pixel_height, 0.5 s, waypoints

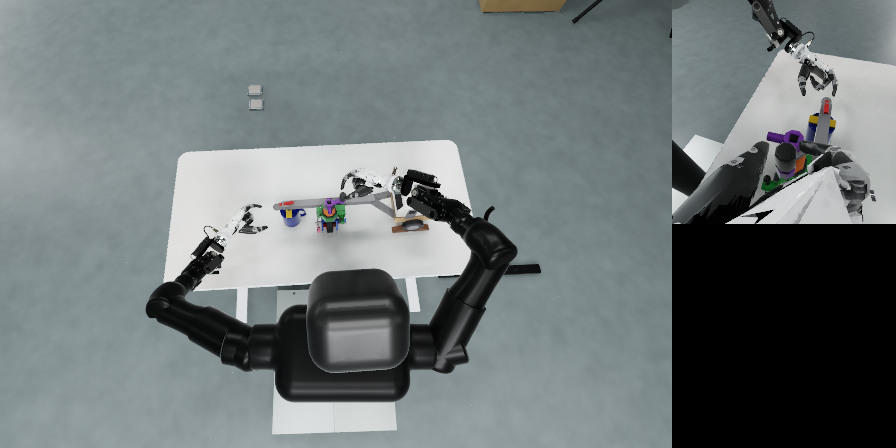R 38 910 441, -81 51 -30, -35 0 94, 27, tips -17 119 199, -17 165 214, -29 117 165, -49 121 160, -70 124 156. L -252 1111 439, 93 26 28, -29 0 96, 74, tips 17 84 205, 18 186 205, 30 114 158, 51 119 153, 72 125 149. Camera 1207, 1 94 35, 100 -1 0

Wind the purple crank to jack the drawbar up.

R345192298501501501506t500500500 L262217097500500500505t500501500i500499500m500500500
